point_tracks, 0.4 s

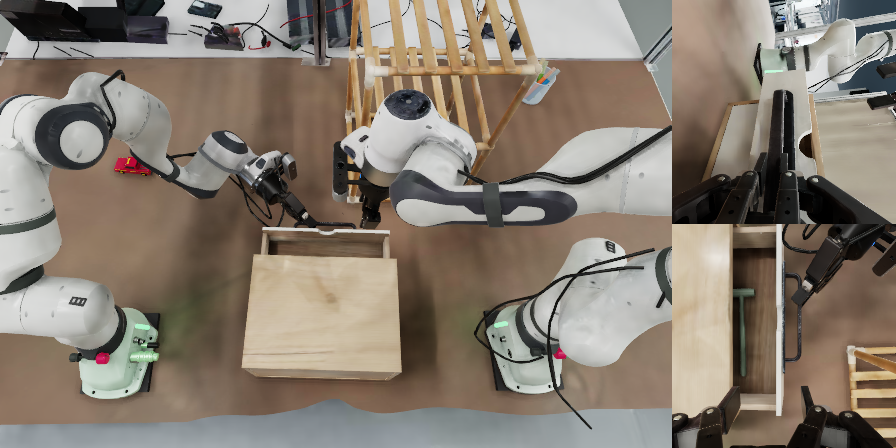R 64 -27 960, -14 44 89, 0 -89 45, 62. L -65 -2 1107, 74 65 -17, 2 -28 -96, 16. Camera 1160, 2 -42 -91
0: (376.3, 184.3, 0.853)
1: (364.8, 228.5, 0.941)
2: (363.8, 196.4, 0.978)
10: (278.0, 194.0, 1.128)
11: (310.9, 221.1, 1.089)
12: (311.4, 225.1, 1.124)

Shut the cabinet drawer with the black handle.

0: (405.2, 170.3, 0.808)
1: (391.5, 222.6, 0.893)
2: (389.7, 178.7, 0.939)
10: (275.2, 217.9, 1.095)
11: (309.7, 247.3, 1.067)
12: (310.1, 248.8, 1.087)
